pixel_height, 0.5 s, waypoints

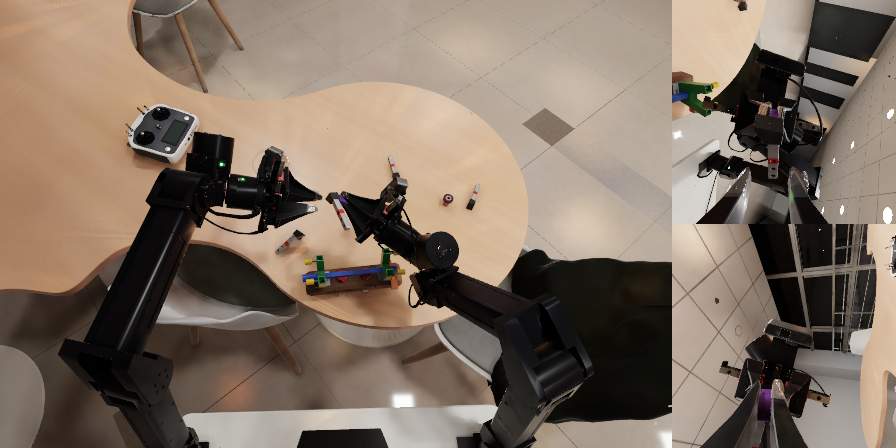R 15 594 372, -81 -34 47, -39 92 0, 8. L -44 568 348, 95 32 3, 31 -93 21, 27. Camera 877, -1 88 48, 100 1 0

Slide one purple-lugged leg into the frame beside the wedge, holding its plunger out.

R346200283500500500492 L333207297499499500501
